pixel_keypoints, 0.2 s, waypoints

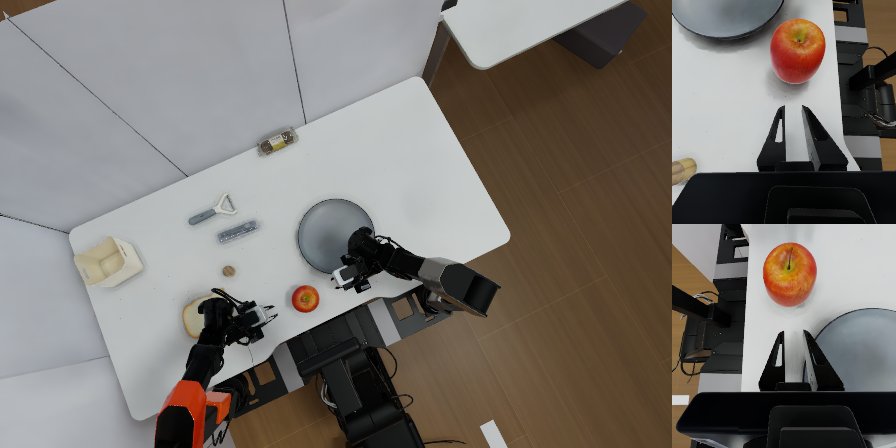R 1 162 1176, -68 45 57, -43 -88 19, 21. L -173 239 1160, 69 -21 69, 44 88 -18, 20. Camera 1252, -1 -20 -98

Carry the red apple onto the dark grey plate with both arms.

R531562499504599498496575499 L400656501440639501435623500
